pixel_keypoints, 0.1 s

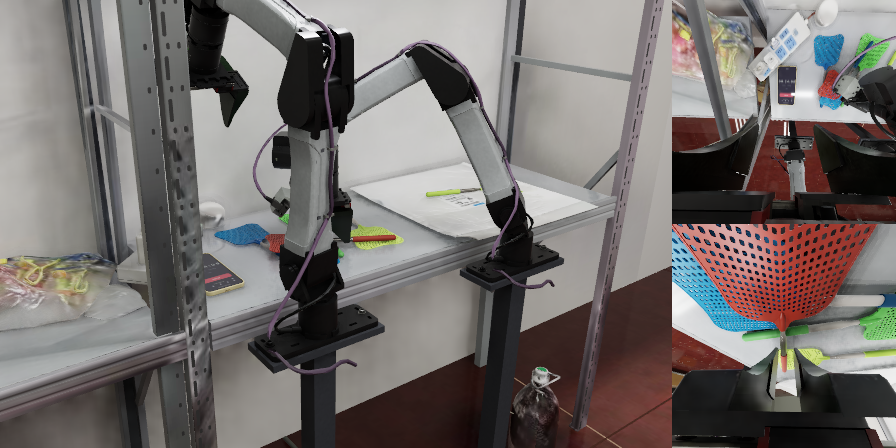R 13 22 1412, 1 92 40, -20 -39 90, 24. L -230 -175 1161, -29 68 68, 81 -20 55, 87. Camera 580, 0 -93 -38

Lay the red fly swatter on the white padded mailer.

R506435498508525495503510499 L378259500
